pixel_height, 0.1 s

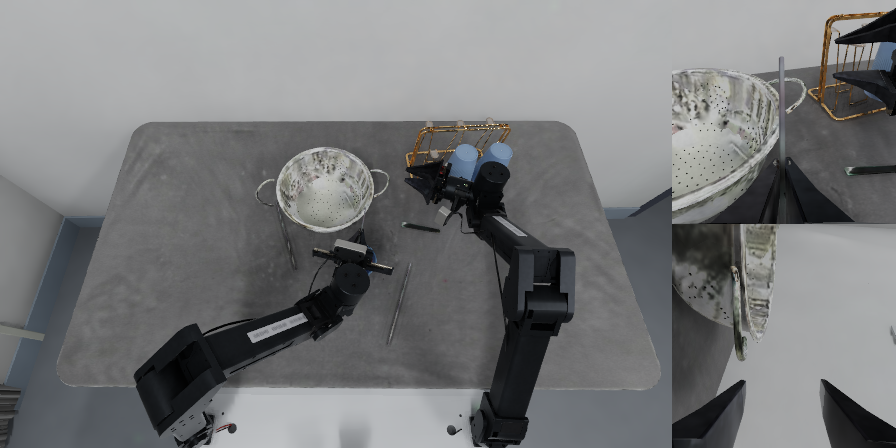R 176 719 480, -92 6 40, -8 -100 -2, 43. L 49 714 321, 26 26 93, 96 0 -27, 3. Camera 870, -1 90 44, 100 1 0

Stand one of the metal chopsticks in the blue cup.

R410175151500500500499 L360238145499500500497
